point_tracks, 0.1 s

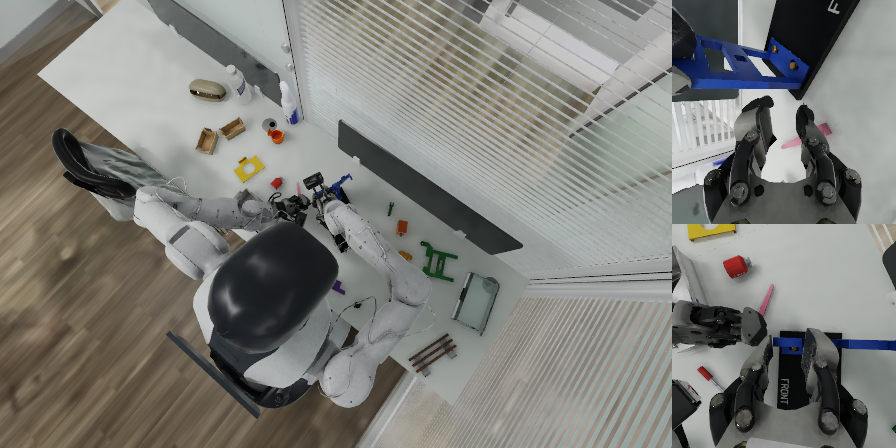R -67 -121 1217, -36 -44 82, 87 -47 13, 35. L -126 -87 1296, 78 -22 59, -27 73 63, 24. Camera 1312, 1 -22 -98
0: (329.6, 205.2, 1.119)
1: (312.9, 196.6, 1.214)
2: (325.1, 190.2, 1.221)
10: (280.7, 208.8, 1.226)
11: (304.9, 207.2, 1.310)
12: (307.1, 199.1, 1.282)

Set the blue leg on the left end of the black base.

0: (330.2, 205.2, 1.120)
1: (317.6, 194.5, 1.218)
2: (322.0, 192.2, 1.220)
10: (280.7, 208.8, 1.225)
11: (304.9, 207.2, 1.310)
12: (307.1, 199.1, 1.282)
